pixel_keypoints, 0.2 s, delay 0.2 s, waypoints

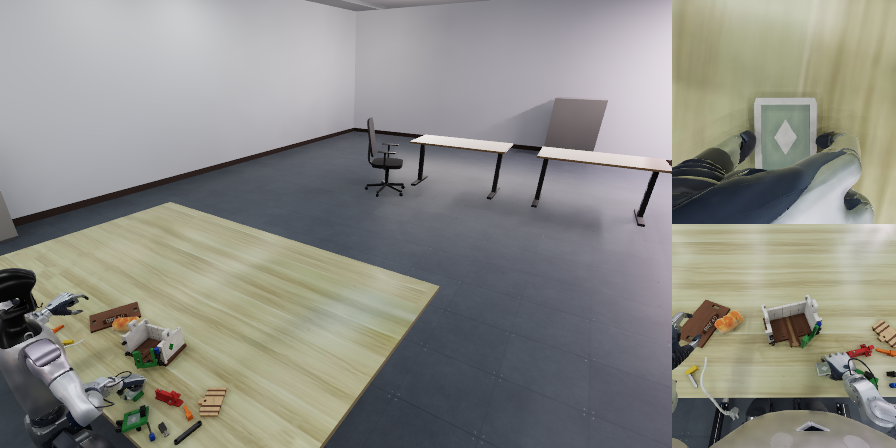R -742 616 1321, -18 87 46, 41 -36 84, 43, tips -2 68 136, 0 125 134, -11 81 87, -26 81 86, -39 85 77. L -1022 328 1465, 62 36 70, 23 -93 28, 41, tips 0 71 135, 0 126 135, 12 82 88, 27 82 88, 40 85 79. Camera 1109, 0 -91 -41

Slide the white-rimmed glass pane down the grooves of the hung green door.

R292708491294744508299738481m500500500 L235606537270611530260636523t499497501i499504500r500500500
